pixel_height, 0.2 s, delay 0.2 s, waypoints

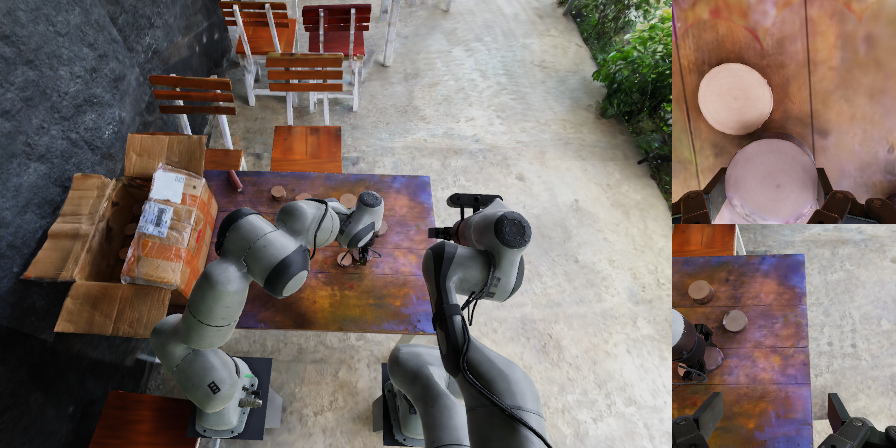R 329 892 487, 2 89 46, 100 -1 -4, 88. L 116 1256 603, 1 100 -1, 9 1 100, 72. Camera 1277, 1 86 50, 100 -1 0

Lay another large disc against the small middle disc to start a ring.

R452235385500500500501 L363254016501498501459
